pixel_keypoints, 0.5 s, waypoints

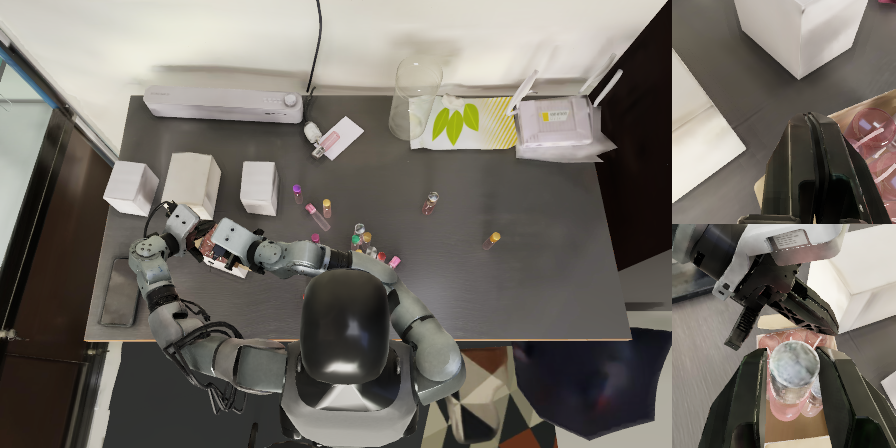R -231 37 923, -78 -16 61, 43 -85 32, 22. L -281 1 1025, 58 -37 73, 72 66 -23, 0. Camera 1053, -1 -35 -94

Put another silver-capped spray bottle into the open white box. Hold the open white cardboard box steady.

R431551547387542542394523538 L333536506381511506374499508
